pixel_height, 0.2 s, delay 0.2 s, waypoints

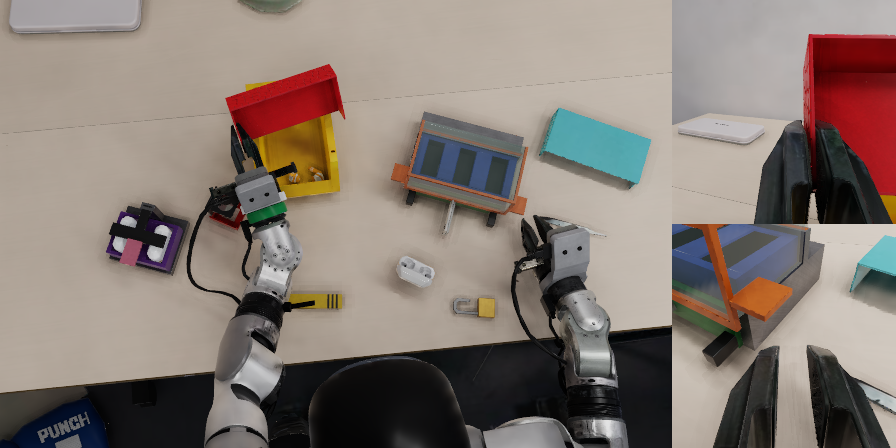R 287 897 248, -25 31 92, 97 0 26, 16. L -133 795 348, -33 -30 89, 94 -1 34, 3. Camera 930, 0 96 26, 100 0 0

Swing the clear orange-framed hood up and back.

R528225033500497500501 L239133133500500501497
